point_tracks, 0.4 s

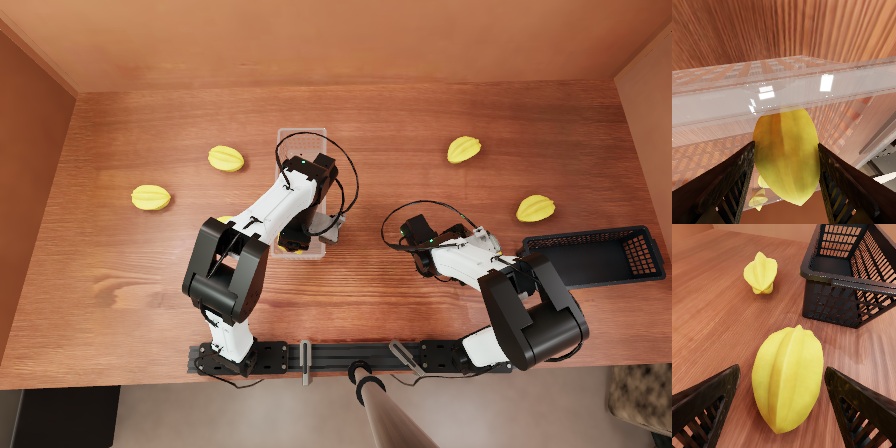R 337 64 875, 78 -10 62, 35 89 -29, 85. L -103 32 866, -24 46 85, -9 86 -50, 62. Camera 896, -2 -31 -95
0: (446.3, 258.7, 0.801)
1: (466.0, 231.2, 0.890)
2: (486.0, 271.1, 0.860)
10: (300.8, 212.8, 0.764)
11: (290.1, 252.9, 0.846)
12: (295.2, 222.6, 0.886)

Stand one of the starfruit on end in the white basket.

0: (447.1, 258.5, 0.800)
1: (469.5, 235.8, 0.886)
2: (485.0, 267.0, 0.861)
10: (299.7, 209.3, 0.768)
11: (289.5, 248.5, 0.851)
12: (293.9, 220.3, 0.889)
